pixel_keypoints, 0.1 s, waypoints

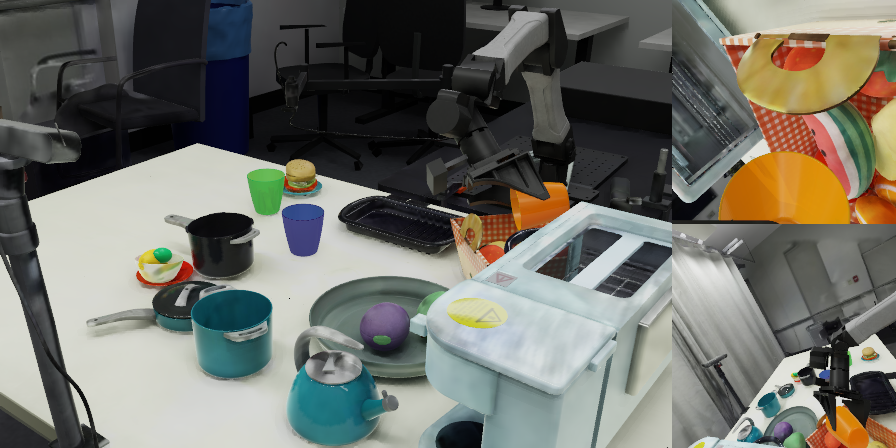R 327 -38 1189, 40 86 -32, 13 29 95, 68. Camera 614, 0 -91 -41

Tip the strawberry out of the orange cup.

R669359503706434503690466487
